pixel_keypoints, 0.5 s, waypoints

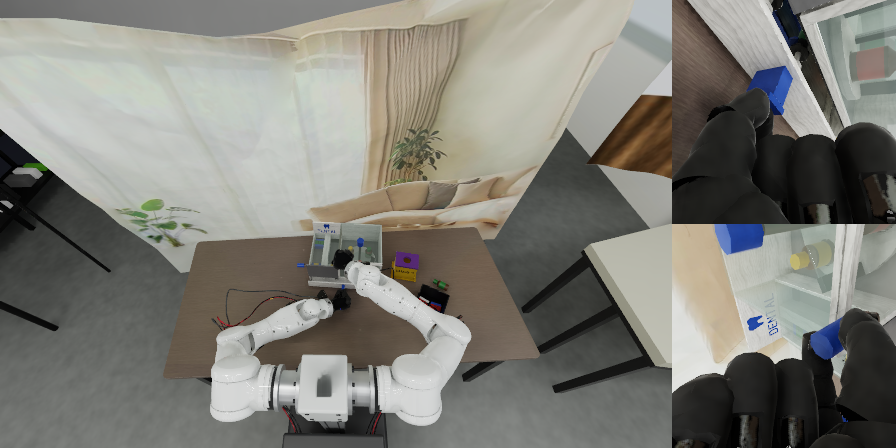R 43 170 1265, 15 36 92, 57 73 -38, 16, tips -18 -139 194, 0 -156 179, -18 -126 102, 0 -129 94, 5 -127 81. L 27 337 1380, -10 -11 99, 99 -15 8, 0, tips -6 158 181, -3 152 175, -16 121 101, -5 122 92, 9 124 83. Camera 1317, -3 -62 -78

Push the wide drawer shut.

R506547500508555498511561502t500499500i500500500m500500500 L509609514508596513504597513i500500500r500500500
